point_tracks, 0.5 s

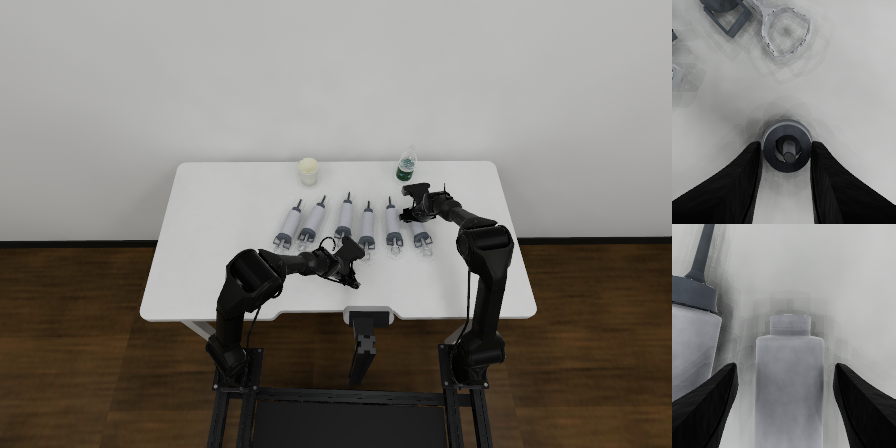R 264 -20 1220, -7 20 98, 98 -18 11, 60. L 36 149 1127, 31 24 92, 67 63 -39, 32. Camera 1079, 0 -50 -87
0: (425.7, 209.7, 1.102)
1: (403.0, 220.2, 1.215)
2: (425.8, 215.9, 1.224)
10: (335.8, 267.0, 1.016)
11: (353.4, 277.7, 1.117)
12: (342.1, 266.3, 1.137)

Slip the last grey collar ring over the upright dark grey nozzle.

0: (425.9, 211.0, 1.109)
1: (403.3, 221.6, 1.222)
2: (426.2, 217.3, 1.230)
10: (338.8, 263.3, 1.009)
11: (353.3, 275.6, 1.111)
12: (343.8, 266.2, 1.128)
